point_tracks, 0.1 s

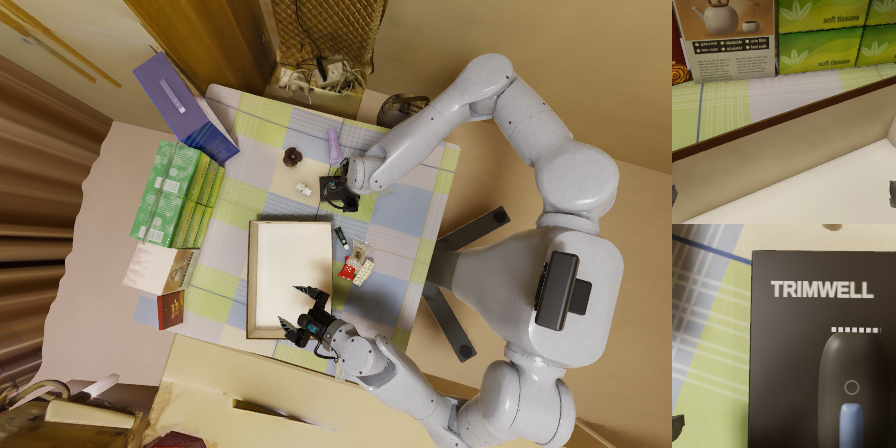R 24 -97 1074, -24 8 97, -5 -100 7, 82. L -119 202 900, -75 -31 59, 42 -91 6, 83. Camera 1134, 0 -7 -100
0: (355.2, 184.9, 0.958)
1: (344.6, 209.0, 1.070)
2: (342.9, 175.9, 1.078)
10: (323.8, 325.3, 0.829)
11: (298.2, 284.6, 0.903)
12: (281.0, 321.5, 0.896)

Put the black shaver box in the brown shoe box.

0: (354.7, 179.2, 0.962)
1: (344.1, 203.5, 1.075)
2: (342.6, 170.6, 1.082)
